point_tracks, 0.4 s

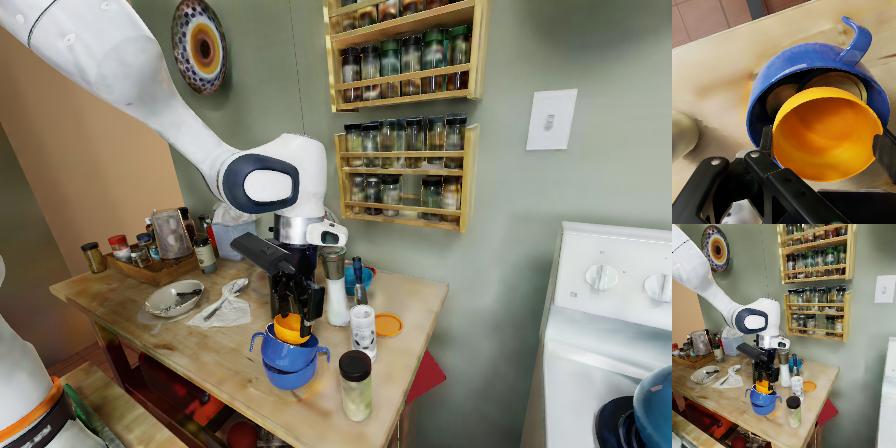R -80 190 556, -8 98 19, -64 -20 74, 72. Camera 460, -8 -94 -34
0: (297.2, 263.8, 0.533)
1: (307.6, 335.8, 0.521)
2: (281.5, 313.8, 0.590)

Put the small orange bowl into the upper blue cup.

0: (295.4, 268.5, 0.535)
1: (301.5, 335.2, 0.537)
2: (287.0, 323.0, 0.577)
